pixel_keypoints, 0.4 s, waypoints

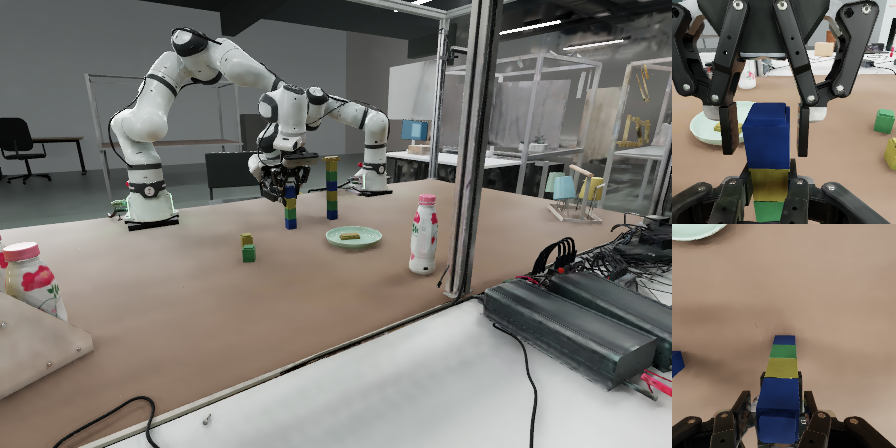R -164 -112 1236, -9 87 48, -85 18 -49, 52. L -167 -79 1247, 50 52 -69, -85 15 -50, 32. Camera 386, 0 -96 -29

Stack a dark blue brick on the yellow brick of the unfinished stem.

R456384476467434478443437469 L441447501451470507456468495
